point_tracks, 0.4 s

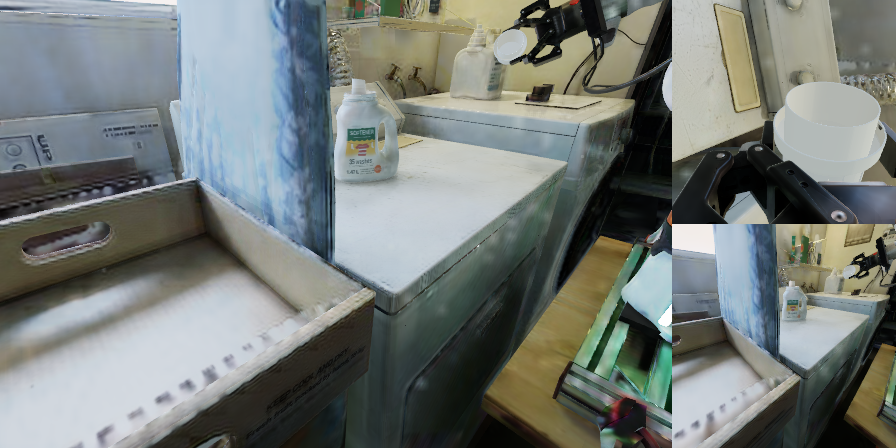R 431 -439 814, -78 19 59, -22 -97 2, 73. Camera 258, -2 -89 -46
0: (566.0, 21.1, 0.742)
1: (512.7, 66.0, 0.812)
2: (504.0, 30.3, 0.815)

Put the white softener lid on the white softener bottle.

0: (548.6, 7.9, 0.717)
1: (495.0, 50.2, 0.784)
2: (487.5, 28.3, 0.772)
